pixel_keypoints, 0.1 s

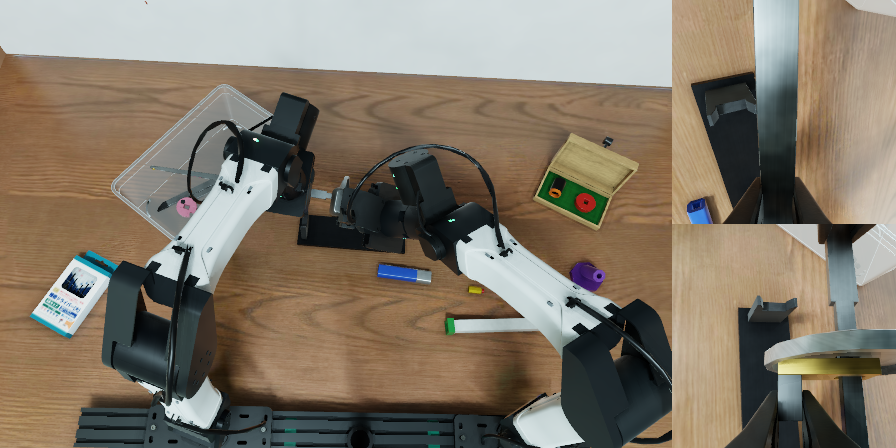R 33 -13 853, -60 -5 80, 17 -98 6, 11. L -65 -57 866, 10 9 99, 18 -98 7, 14. Camera 933, 2 -41 -91

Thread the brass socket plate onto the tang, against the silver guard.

R570494500518506499521470500 L448431500463441499461458501
